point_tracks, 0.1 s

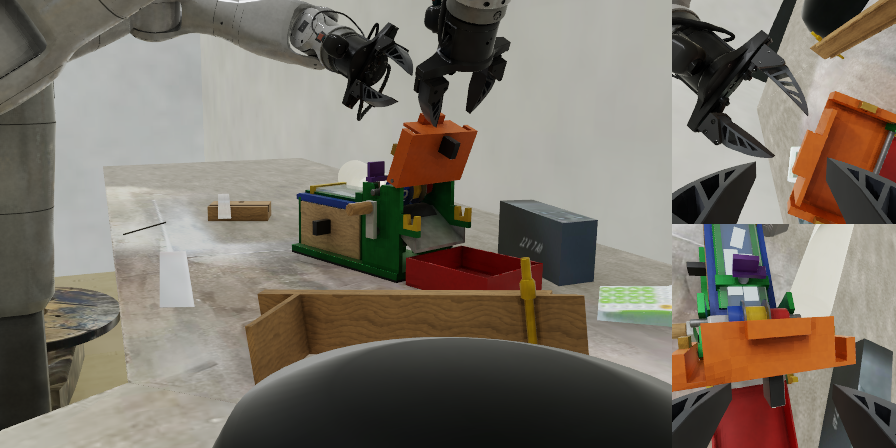R 169 -159 1013, -6 68 73, 84 -36 41, 64. L 97 -215 1110, 46 46 -75, -50 84 20, 53. Camera 294, 0 -98 -19
0: (473.0, 37.1, 0.925)
1: (432.6, 120.3, 0.995)
2: (478.6, 102.6, 1.030)
10: (360.6, 61.8, 1.200)
11: (386.4, 105.3, 1.117)
12: (411.3, 63.5, 1.102)

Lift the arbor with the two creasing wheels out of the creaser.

0: (473.1, 37.1, 0.925)
1: (432.4, 120.4, 0.995)
2: (478.8, 102.5, 1.030)
10: (373.9, 75.5, 1.185)
11: (392.7, 137.8, 1.129)
12: (419.9, 100.0, 1.093)
